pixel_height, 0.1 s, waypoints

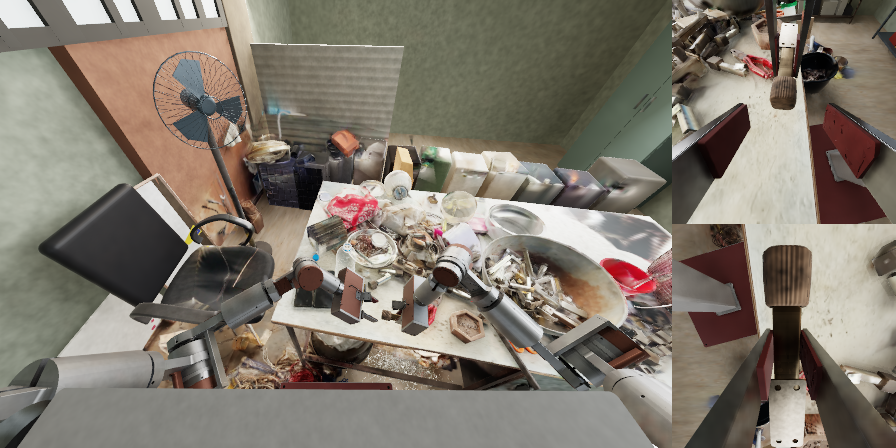R 217 751 304, -17 98 5, 25 0 97, 20. L 128 728 321, 75 65 -14, -18 -1 -98, 61. Base. Camera 863, 0 70 71, 100 0 0

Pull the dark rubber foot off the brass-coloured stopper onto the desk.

R400317113499490500480 L377309135501500501498 B500500500
